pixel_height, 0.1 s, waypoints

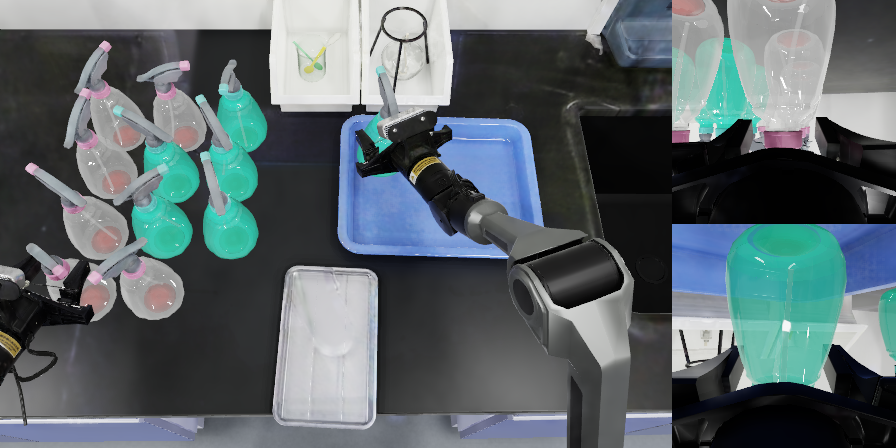R 87 764 546, -40 35 85, -90 2 -43, 66. L -384 729 285, 15 41 90, -99 -1 17, 55. Camera 860, 1 90 44, 100 -1 0

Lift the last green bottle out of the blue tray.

R385130096500500499459 L060267132500502500509
